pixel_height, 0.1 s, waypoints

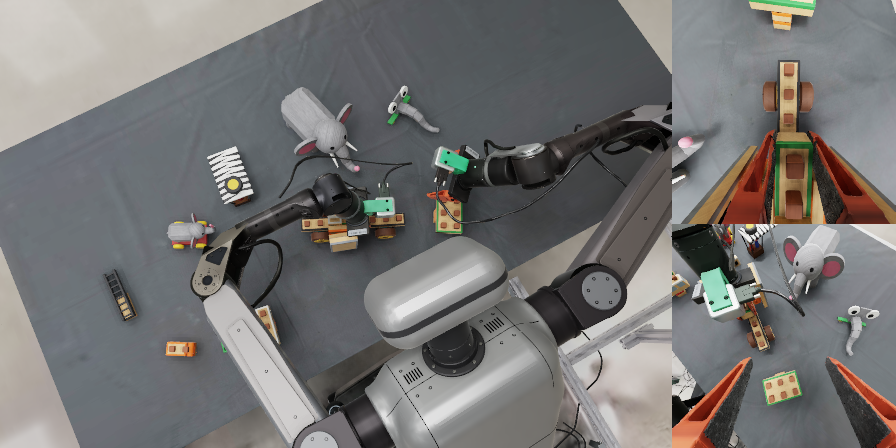R 219 1052 321, -59 79 18, 31 2 95, 78. L 66 1178 262, 34 94 0, 6 -2 -100, 31. Camera 1281, 0 98 21, 100 0 0

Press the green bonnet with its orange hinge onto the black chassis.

R440178229500500500499 L364218100500500500488
